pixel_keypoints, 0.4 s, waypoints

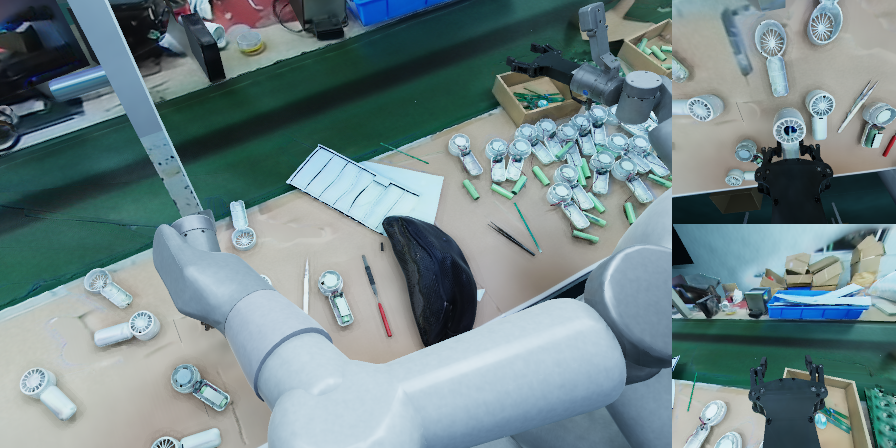R 412 -368 1088, -57 -53 62, 81 -49 32, 70. L -182 167 874, -1 49 87, 94 -30 18, 30. Camera 903, 0 -51 -86

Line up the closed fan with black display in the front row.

L385610546404644537393651542
